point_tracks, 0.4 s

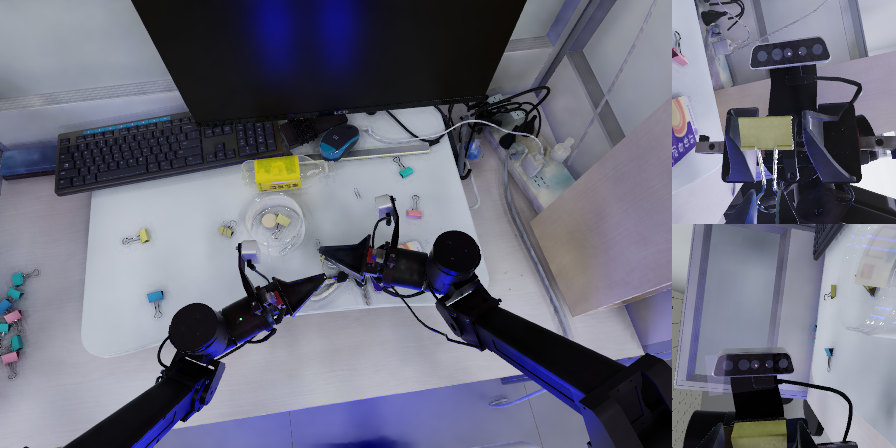R -12 46 652, -98 -18 13, 8 25 97, 35. L -24 84 644, 88 -45 15, 3 -26 -96, 12. Camera 814, 0 -40 -92
0: (407.1, 269.9, 0.637)
1: (326.4, 251.1, 0.626)
2: (329.9, 257.6, 0.679)
10: (247.1, 319.0, 0.625)
11: (320.1, 278.5, 0.628)
12: (320.2, 281.5, 0.659)

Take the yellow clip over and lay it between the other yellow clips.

0: (414.4, 270.9, 0.628)
1: (332.1, 252.3, 0.624)
2: (337.7, 259.0, 0.679)
10: (247.2, 318.7, 0.625)
11: (320.2, 278.5, 0.631)
12: (320.2, 280.8, 0.655)
